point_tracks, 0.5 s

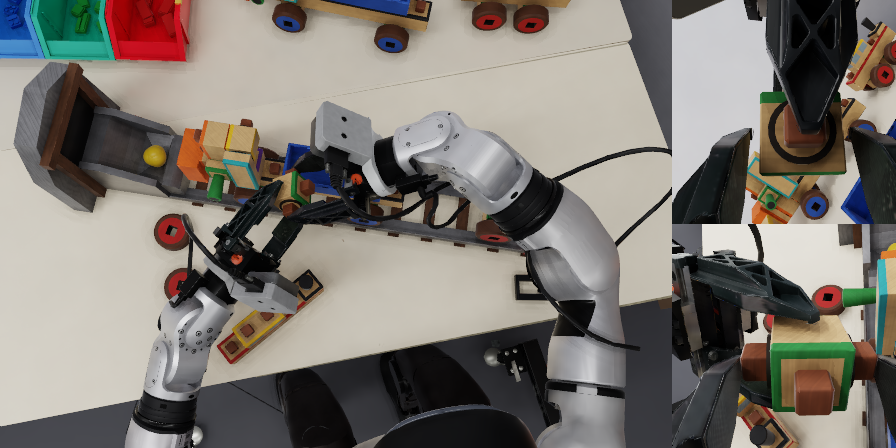R -41 -35 633, -87 24 43, 1 -86 51, 58. L -53 -26 636, 61 -79 3, 53 44 73, 43. Camera 822, 0 -23 -97
0: (399.6, 159.4, 0.581)
1: (297.1, 222.6, 0.613)
2: (300.2, 162.9, 0.653)
10: (220.3, 287.2, 0.632)
11: (304.3, 212.7, 0.659)
12: (270.2, 185.8, 0.613)

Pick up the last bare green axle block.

0: (399.6, 159.3, 0.581)
1: (298.0, 206.0, 0.624)
2: (299.4, 177.9, 0.642)
10: (220.4, 286.2, 0.633)
11: (304.0, 211.5, 0.660)
12: (269.7, 184.6, 0.614)
